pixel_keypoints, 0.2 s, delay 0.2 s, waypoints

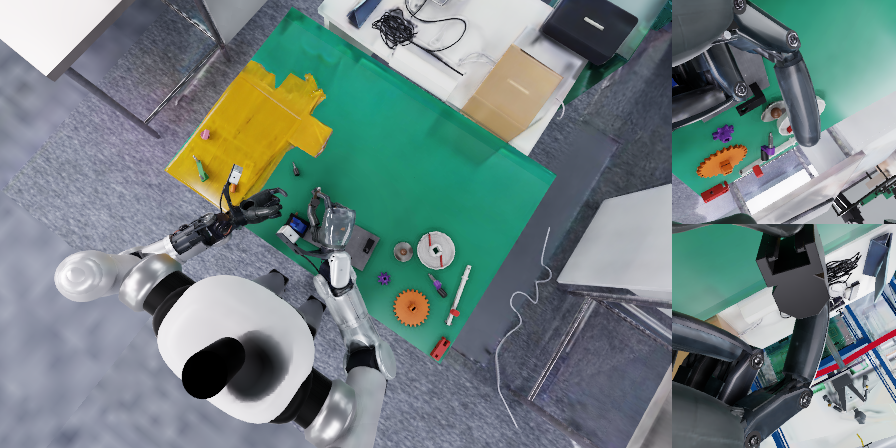R -52 -61 826, -34 -76 56, 52 -65 -56, 26, tips 74 130 60, 55 130 143, 33 96 74, 11 104 76, -12 113 68. L -159 -66 893, 87 7 -49, -37 75 -55, 39, tips 50 -124 95, 3 -139 150, -10 -96 73, -31 -98 75, -50 -97 68. Camera 1117, 1 -13 -99

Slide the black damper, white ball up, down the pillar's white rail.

R503519504478475491487460505t500500500i500500500 L413463500438478497450452503t500500499i500501500
